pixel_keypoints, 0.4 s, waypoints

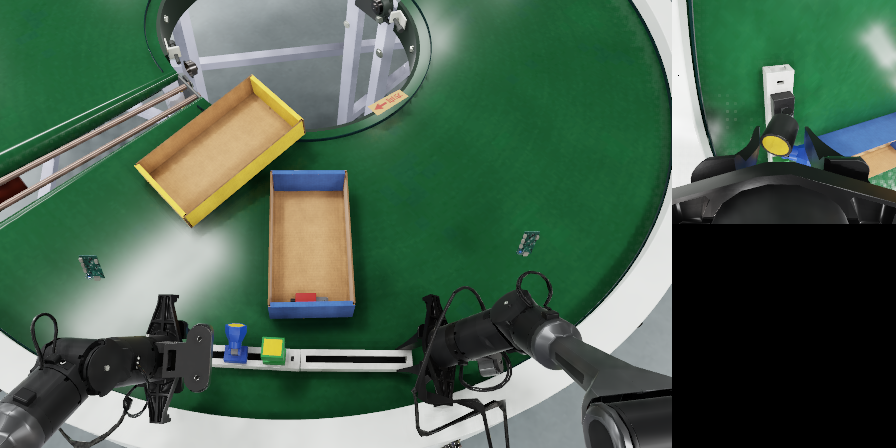R 108 212 841, -60 40 70, -2 -87 49, 30. L -207 185 774, 29 17 94, 2 -99 17, 40. Camera 850, 5 -48 -88

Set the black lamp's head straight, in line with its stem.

R628672498570709510569690492 L305713497358676494358697506
